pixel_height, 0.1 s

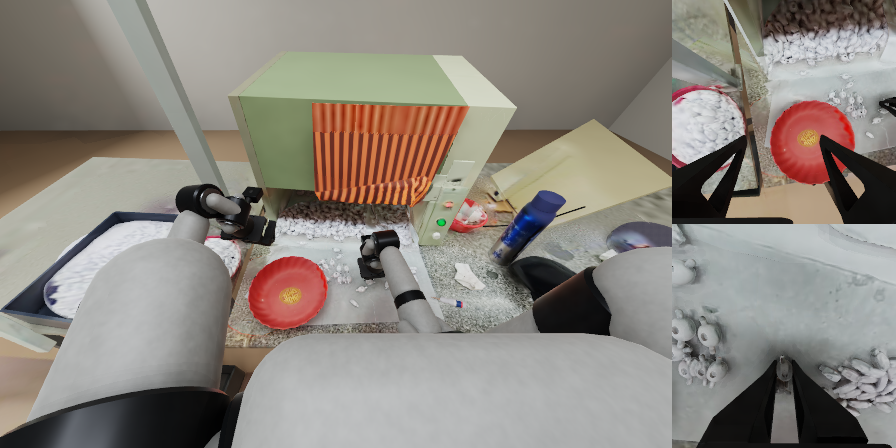R 121 686 418, -3 98 20, 98 0 18, 18. L -222 481 417, 7 90 42, 99 0 -17, 89. Base. Camera 698, 0 72 70, 100 0 0

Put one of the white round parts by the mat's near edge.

R371275013500500500494 L258237217500500500501 B500500500
